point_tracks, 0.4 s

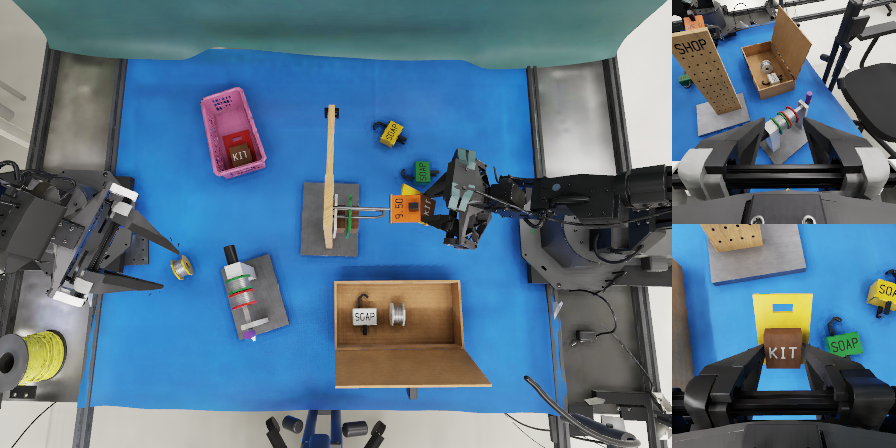R 166 -31 727, -65 2 76, 19 -97 18, 37. L -231 55 520, 83 41 37, -37 91 -18, 43. Camera 771, 1 -19 -98
0: (488.2, 203.1, 0.636)
1: (424.3, 221.8, 0.722)
2: (428.9, 192.1, 0.733)
10: (59.9, 228.4, 0.475)
11: (148.8, 288.2, 0.514)
12: (170.4, 243.8, 0.526)

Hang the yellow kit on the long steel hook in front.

0: (489.3, 216.2, 0.656)
1: (418.4, 229.3, 0.713)
2: (420.3, 204.8, 0.723)
10: (60.0, 228.3, 0.475)
11: (148.9, 288.1, 0.514)
12: (170.4, 243.7, 0.526)
